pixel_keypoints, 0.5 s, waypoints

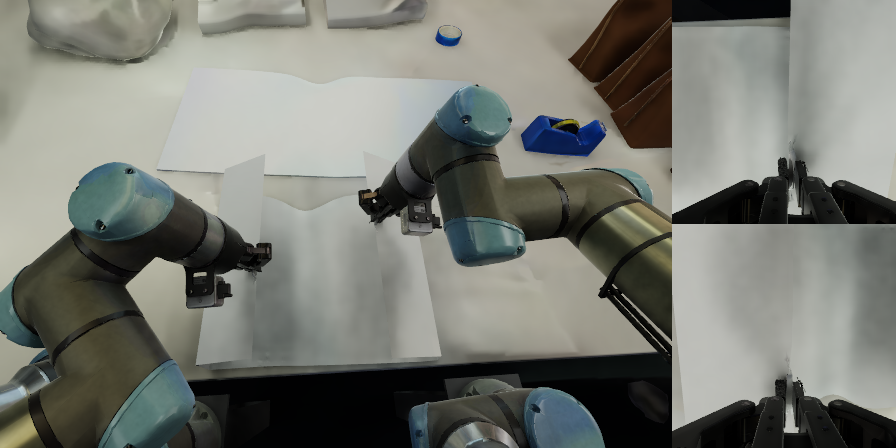R 83 -17 631, -25 33 91, -97 -6 -25, 9. L -153 76 579, 17 32 93, -98 14 14, 9. Camera 743, 3 -46 -89

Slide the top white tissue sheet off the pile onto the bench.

R510494645499522619491521624 L453565679466582646474580648
